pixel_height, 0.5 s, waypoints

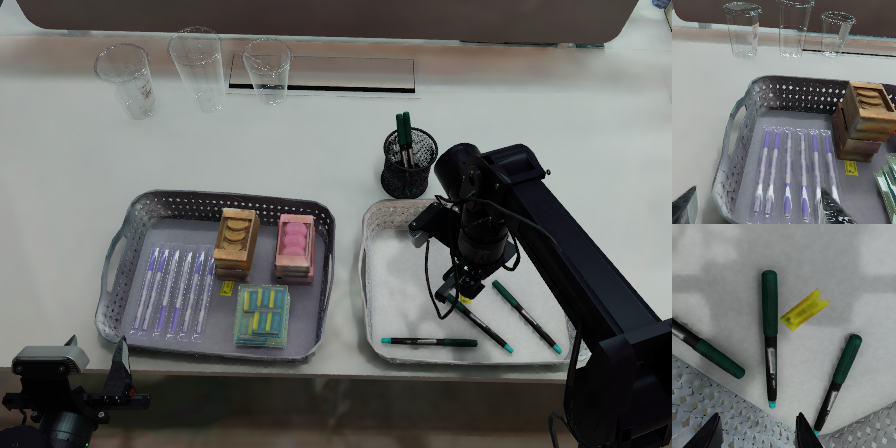R 206 763 331, 10 99 -10, 70 0 71, 34. L -292 710 222, 3 25 97, 100 -6 -2, 61. Camera 870, 1 87 49, 100 -1 0

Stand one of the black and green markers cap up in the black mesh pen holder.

R477285108499505499499 L097345160500500500501
